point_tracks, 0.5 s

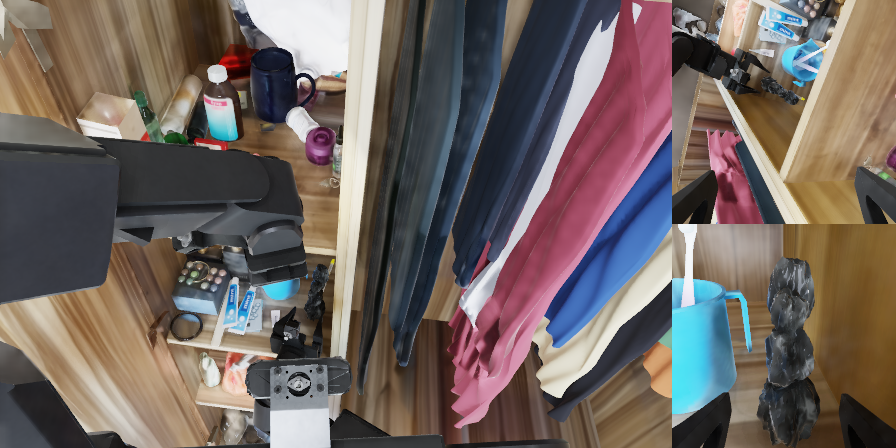R -64 203 1044, 28 -70 66, 96 23 -16, 59. L -88 26 623, -13 29 95, -24 -94 26, 79. Camera 977, 3 -66 -75
0: (288.5, 364.6, 0.965)
1: (290.3, 311.4, 1.050)
2: (324.4, 320.6, 1.037)
10: (269.3, 215.1, 0.509)
11: (262.0, 208.8, 0.635)
12: (277.2, 279.8, 0.610)

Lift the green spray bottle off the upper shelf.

0: (279.6, 391.8, 0.902)
1: (278.4, 332.7, 0.986)
2: (315.7, 341.0, 0.976)
10: (269.3, 215.2, 0.509)
11: (261.8, 208.3, 0.636)
12: (277.2, 280.5, 0.610)
